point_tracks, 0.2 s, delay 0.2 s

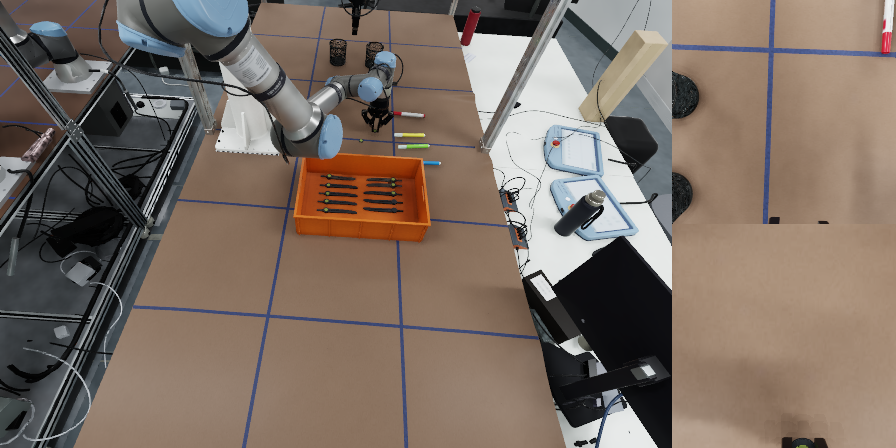R 168 -408 1468, -3 57 82, 100 6 0, 20. L 80 -817 1446, -3 57 82, -7 82 -57, 30. Camera 1009, 3 -56 -83
0: (379.0, 104.8, 1.370)
1: (370.6, 128.4, 1.469)
2: (379.9, 129.0, 1.468)
10: (357.4, -1.5, 1.347)
11: (354.8, 33.1, 1.432)
12: (355.2, 27.1, 1.460)

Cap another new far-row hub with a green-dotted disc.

0: (387.9, 104.0, 1.243)
1: (380.5, 130.1, 1.342)
2: (385.8, 130.4, 1.342)
10: (357.4, -1.5, 1.347)
11: (354.8, 33.0, 1.432)
12: (355.3, 27.1, 1.460)
